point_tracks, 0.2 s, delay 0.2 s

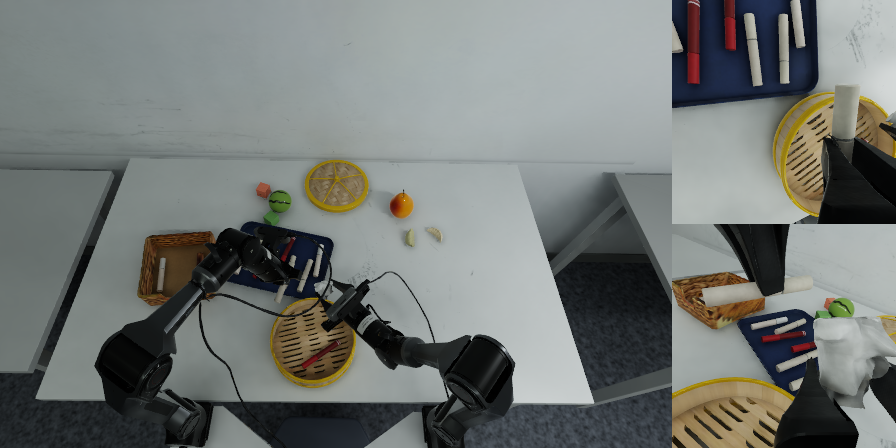R -24 162 955, -67 -47 57, 70 -65 29, 43. L -125 131 929, 28 41 87, 93 12 -36, 14. Camera 1045, 2 -54 -84
0: (360.7, 319.4, 0.887)
1: (317.2, 298.7, 0.946)
2: (335.5, 280.8, 0.965)
10: (261.8, 262.3, 0.825)
11: (290.4, 279.7, 0.923)
12: (278.0, 277.2, 0.935)

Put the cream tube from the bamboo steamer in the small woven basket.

0: (345.5, 325.7, 0.886)
1: (301.6, 307.0, 0.942)
2: (317.3, 289.3, 0.961)
10: (248.6, 246.4, 0.811)
11: (278.6, 263.5, 0.911)
12: (271.1, 263.3, 0.918)
